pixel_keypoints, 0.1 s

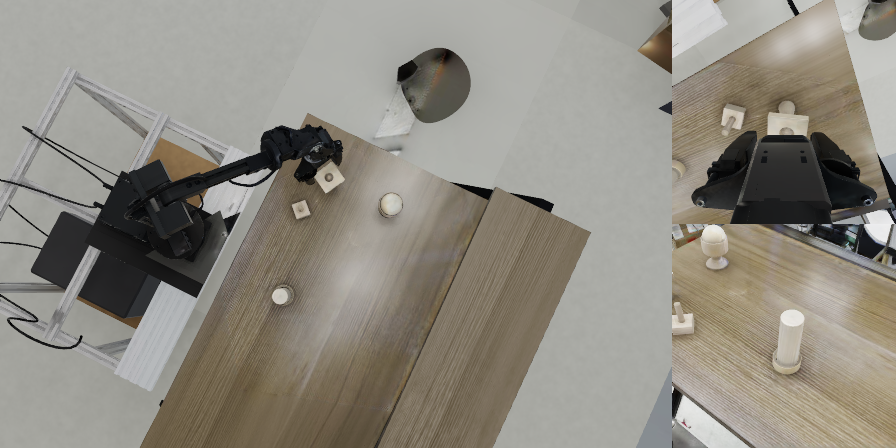R -26 -103 1283, 10 21 97, 79 -61 5, 49. Camera 1374, 0 -9 -100

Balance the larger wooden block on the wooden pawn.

R473383497465432497498396498
